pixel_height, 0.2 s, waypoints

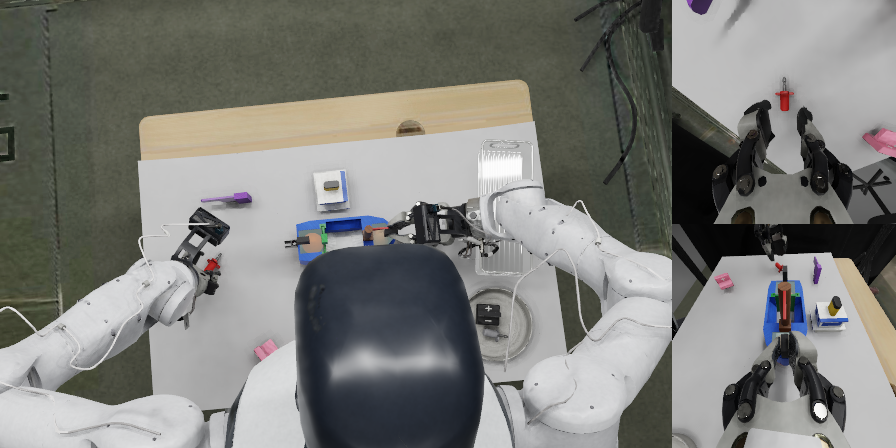R 103 1527 239, -93 34 -9, -10 0 100, 11. L -249 1576 172, 16 96 25, 85 0 -53, 33. Camera 1625, 0 99 16, 100 0 0

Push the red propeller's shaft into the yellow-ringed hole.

R392231099500500500489 L206270036500500500501
